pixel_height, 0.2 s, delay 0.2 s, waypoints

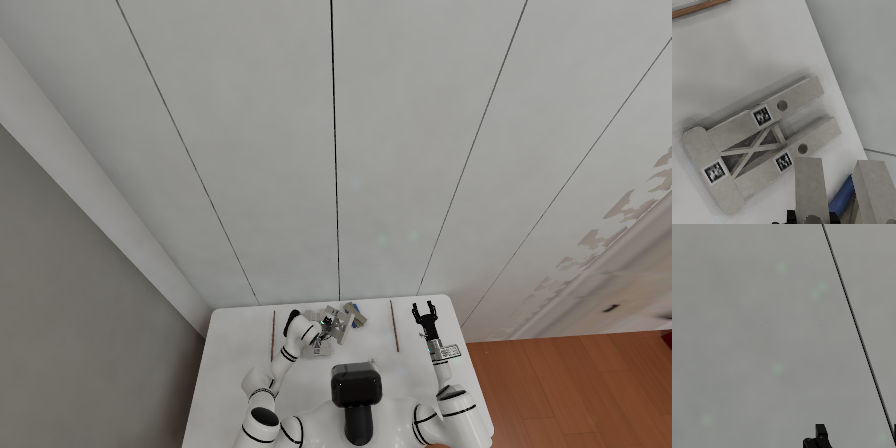R 327 1150 559, -19 -28 94, 95 21 25, 62. L -61 1214 491, 20 92 35, 40 -40 82, 30. Camera 1355, -2 75 66, 100 2 0

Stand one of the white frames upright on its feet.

L334332141485478476470
